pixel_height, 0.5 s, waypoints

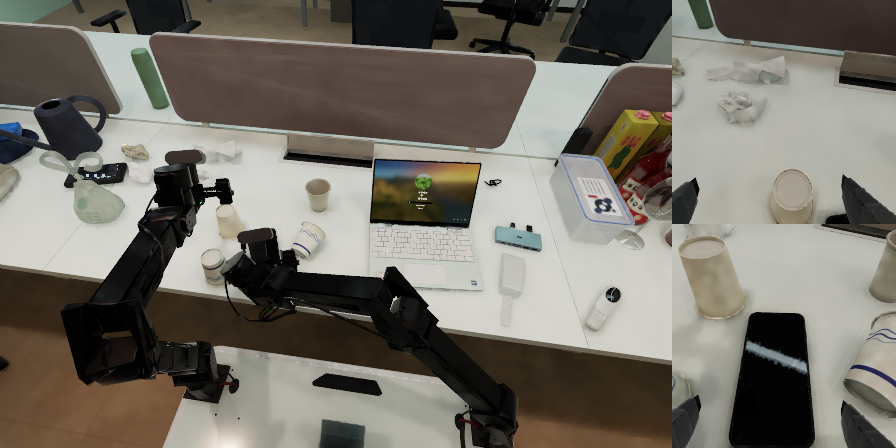R -186 728 520, -18 49 85, 98 -1 21, 88. L -328 587 629, -10 44 89, 99 0 11, 86. Camera 810, 0 76 65, 100 0 0

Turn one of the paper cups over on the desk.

R265256080499501499501 L202187223500500500501
